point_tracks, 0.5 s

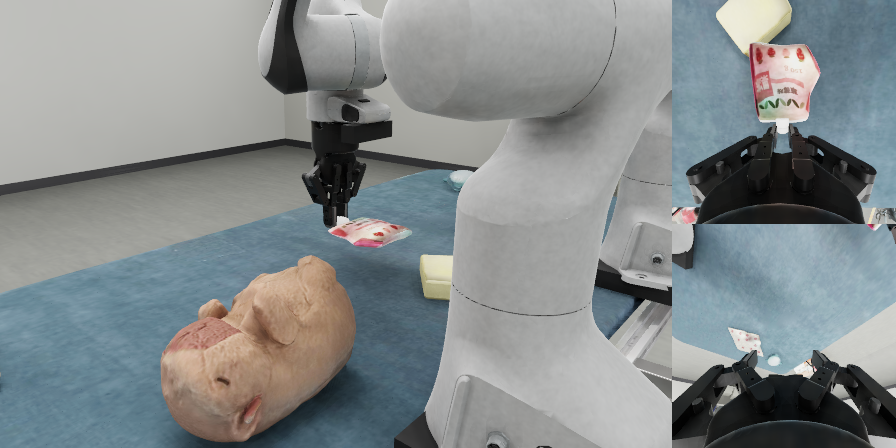R 229 -235 966, 5 70 72, -99 -3 10, 85. L -1 -16 884, 1 95 31, -67 23 -71, 17. Camera 346, 0 -95 -31
0: (471.9, 30.0, 0.880)
1: (493.0, 93.8, 0.961)
2: (433.8, 93.5, 0.971)
10: (335.2, 141.9, 0.847)
11: (328.0, 217.0, 0.871)
12: (343.1, 212.1, 0.897)

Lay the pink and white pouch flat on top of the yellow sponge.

0: (471.7, 30.1, 0.880)
1: (493.0, 93.7, 0.961)
2: (433.7, 93.5, 0.971)
10: (375.2, 143.8, 0.817)
11: (370.8, 220.6, 0.845)
12: (377.1, 217.5, 0.861)
